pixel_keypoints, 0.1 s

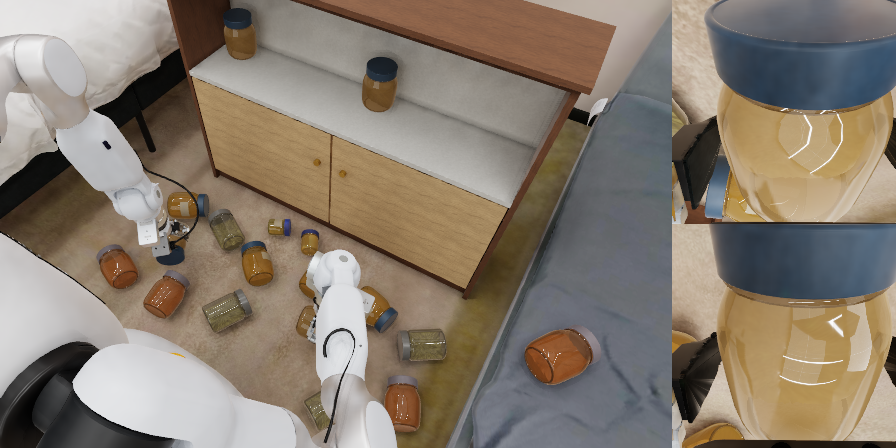R -41 266 1156, -16 55 82, -38 73 -57, 86. L -479 53 1305, -9 36 93, -97 16 -16, 86. Camera 1171, 3 -60 -80

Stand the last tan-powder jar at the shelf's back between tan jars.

R494617477494621475482666487 L324494479321521482352511480
